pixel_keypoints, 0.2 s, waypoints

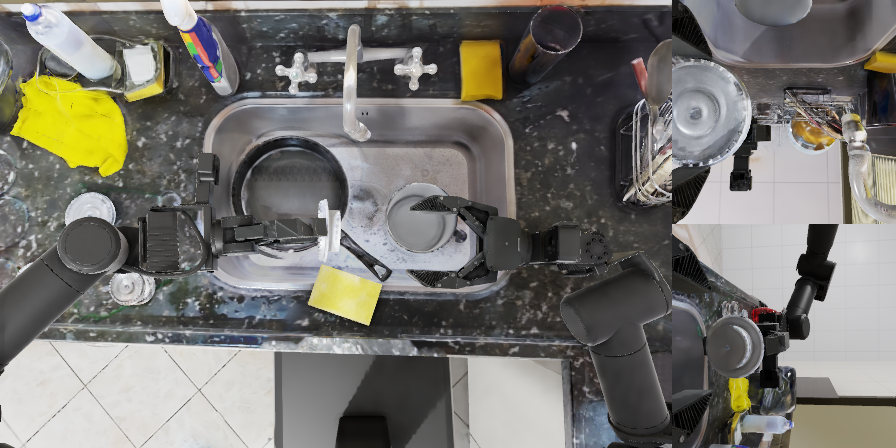R 102 18 673, -100 -5 5, 6 -99 12, 85. L -10 9 694, 99 -7 8, 7 -11 -99, 93. Camera 1017, -6 -13 -99

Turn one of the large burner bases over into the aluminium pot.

R644522507562573503563462503 L421521501501508522500515465
